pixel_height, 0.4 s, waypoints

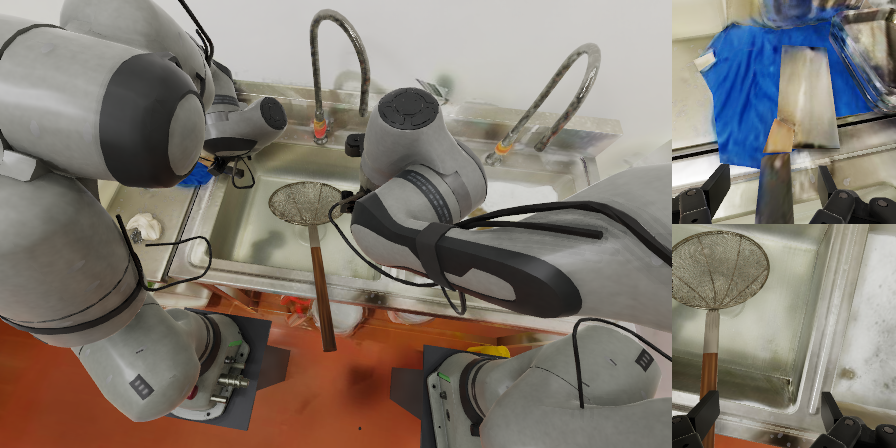R 80 619 302, 0 99 11, 100 -1 6, 85. L -343 745 538, -63 74 23, 36 1 93, 74. Camera 1023, 0 91 41, 100 0 0

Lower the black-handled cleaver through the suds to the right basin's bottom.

R373213404500500500499 L218165241500502500488
